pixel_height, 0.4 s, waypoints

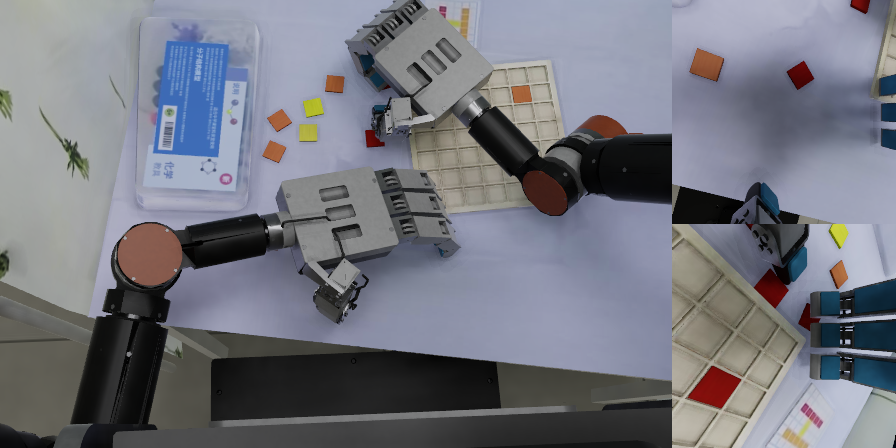R 61 897 458, -7 99 13, 13 14 -98, 18, tips -102 -69 133, -90 -98 127, -65 -114 123, -39 -129 119. L 31 873 186, -15 98 -13, 66 20 73, 141, tips -105 37 147, -155 201 129, -125 219 128, -94 233 128. Camera 907, 0 96 28, 100 0 0

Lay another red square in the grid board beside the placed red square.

R383090024500500500503i500501499m500501499 L360277035500500500501t500501500i501499500m500499500
